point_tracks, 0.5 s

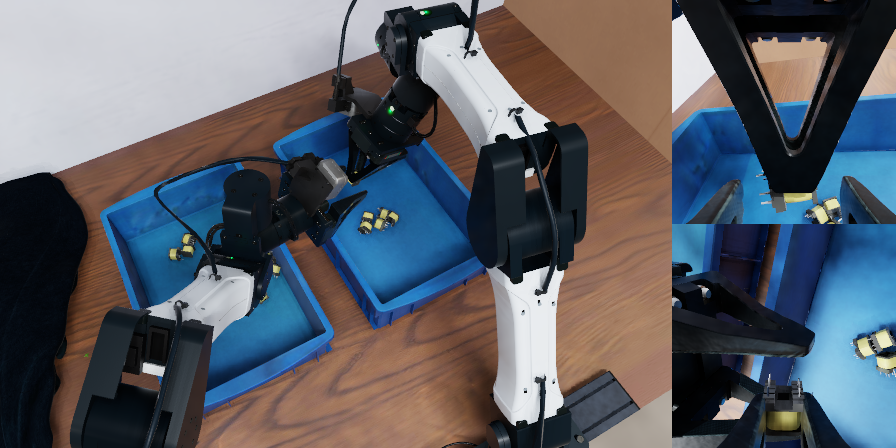R 31 -75 828, -46 60 65, 66 -26 70, 13. L 19 -58 844, 78 -45 44, 59 75 -29, 46. Camera 834, 0 -53 -85
0: (401.6, 110.8, 0.749)
1: (349.9, 174.1, 0.816)
2: (364.6, 169.5, 0.839)
10: (281.7, 221.0, 0.792)
11: (362.3, 201.3, 0.835)
12: (335.3, 168.4, 0.854)

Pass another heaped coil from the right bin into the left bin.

0: (402.1, 111.4, 0.750)
1: (351.4, 174.2, 0.818)
2: (364.0, 170.3, 0.838)
10: (281.8, 220.8, 0.791)
11: (354.8, 191.7, 0.839)
12: (342.9, 177.2, 0.848)
